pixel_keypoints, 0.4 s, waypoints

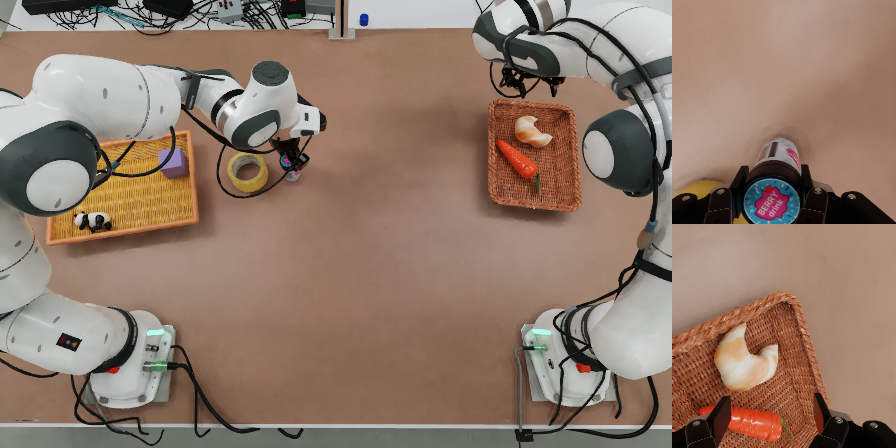R 527 -337 1039, 52 54 66, 71 17 -69, 72. L -124 -169 1096, 1 35 94, 72 65 -24, 47. Camera 1042, -1 -34 -94

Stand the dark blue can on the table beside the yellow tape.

R693250499685308497719306502 L449371497458412502451402493
